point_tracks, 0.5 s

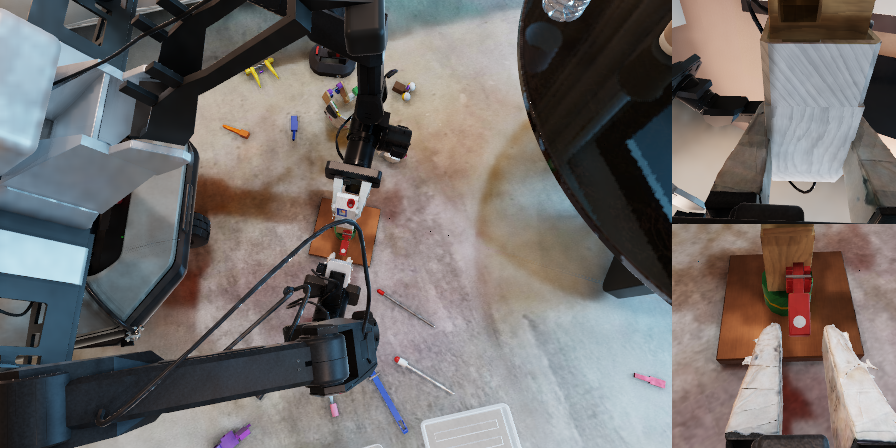R 9 76 932, 21 -73 65, 97 22 -6, 22. L 20 -30 872, -22 92 -33, 97 21 -9, 40. Camera 987, 0 -33 -94
0: (327.3, 311.2, 0.853)
1: (330.1, 258.9, 0.933)
2: (350.2, 263.6, 0.930)
10: (359.5, 154.1, 0.911)
11: (361.9, 211.7, 0.869)
12: (331.3, 205.3, 0.875)

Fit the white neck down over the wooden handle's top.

0: (327.3, 311.2, 0.853)
1: (330.4, 258.9, 0.933)
2: (349.9, 263.5, 0.931)
10: (359.3, 154.7, 0.915)
11: (351.5, 209.9, 0.875)
12: (341.3, 207.7, 0.877)
